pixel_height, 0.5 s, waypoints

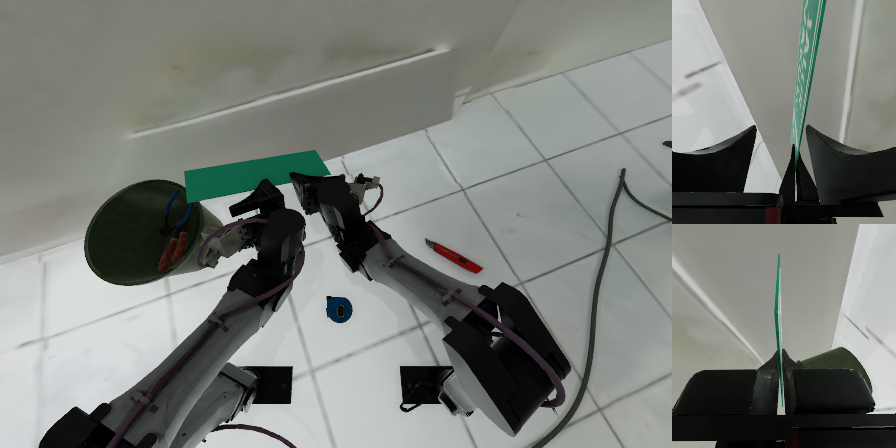R -94 503 309, -42 28 86, -10 93 -35, 2. L -160 504 259, -54 25 80, 8 -94 34, 64. Camera 696, -1 93 36, 100 1 0

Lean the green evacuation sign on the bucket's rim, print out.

R296176193500499500498 L266193194499500501501
